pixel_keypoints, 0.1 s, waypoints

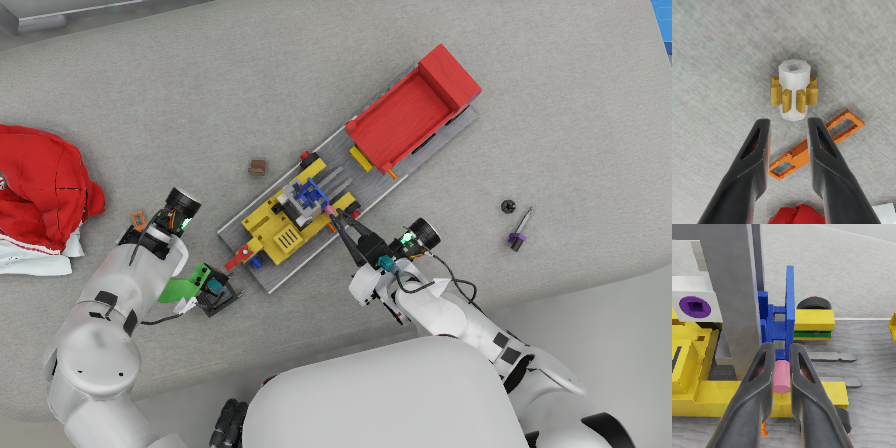R 6 -7 936, -63 -71 32, 76 -65 5, 9. L -226 33 985, -4 -1 100, -51 86 -1, 18. Camera 1023, 1 -9 -100

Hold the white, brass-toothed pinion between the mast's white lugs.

R565592500498500500512482500 L319542500331552500343520500
